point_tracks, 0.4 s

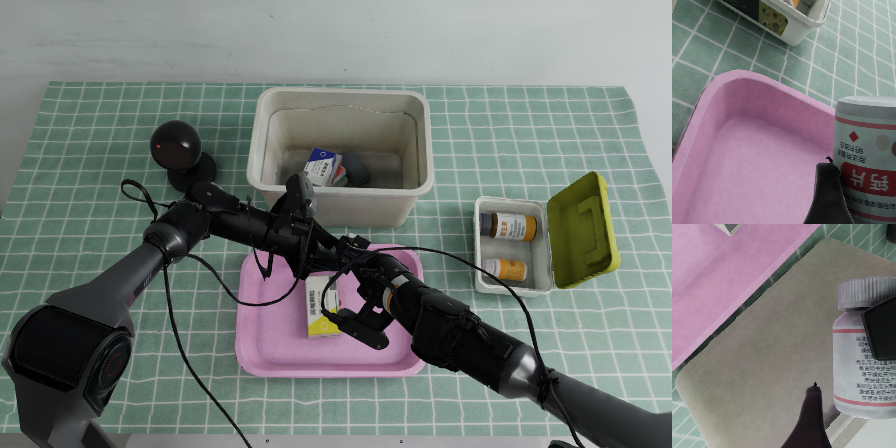R 32 46 728, -38 -33 87, -72 -48 -50, 57. L 2 48 761, 86 31 41, 16 60 -79, 35. Camera 862, 0 -46 -89
0: (396.2, 289.8, 0.624)
1: (374.7, 265.7, 0.747)
2: (338.9, 242.4, 0.709)
10: (267.7, 231.2, 0.712)
11: (340.4, 266.0, 0.740)
12: (334.7, 243.5, 0.783)

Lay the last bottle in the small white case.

0: (388.2, 282.3, 0.641)
1: (368.7, 260.0, 0.764)
2: (333.7, 236.7, 0.726)
10: (267.7, 231.1, 0.712)
11: (340.2, 264.8, 0.742)
12: (335.0, 244.5, 0.781)
